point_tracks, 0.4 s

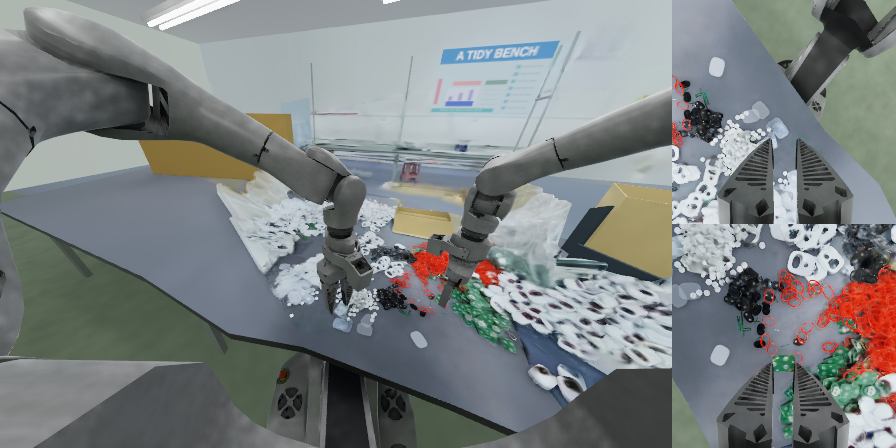R 346 238 610, -1 87 49, 70 -35 62, 36. L 6 226 540, -2 87 49, -83 26 -50, 42. Base. Camera 561, 1 -87 -50
0: (457.3, 270.6, 0.551)
1: (442.1, 304.3, 0.593)
2: (448.2, 293.9, 0.628)
10: (339.1, 272.7, 0.481)
11: (328.7, 310.0, 0.524)
12: (346.8, 299.6, 0.555)
base: (0.000, 0.000, 0.000)

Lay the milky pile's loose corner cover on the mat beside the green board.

0: (463.2, 289.5, 0.495)
1: (450.2, 326.9, 0.532)
2: (448.4, 311.8, 0.574)
10: (299.0, 264.5, 0.496)
11: (292.4, 302.3, 0.537)
12: (311.3, 291.1, 0.573)
